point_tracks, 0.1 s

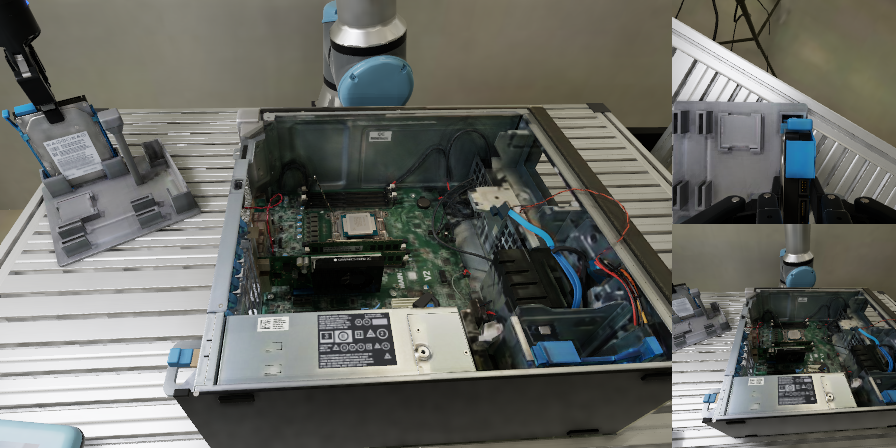R -440 -176 629, -1 68 73, -54 -62 57, 28. Camera 485, 1 -69 -72
0: (7.3, 31.0, 0.541)
1: (54.7, 117.8, 0.615)
2: (50.4, 103.8, 0.643)

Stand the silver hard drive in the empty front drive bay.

0: (3.4, 25.6, 0.536)
1: (50.4, 109.8, 0.618)
2: (48.6, 103.8, 0.630)
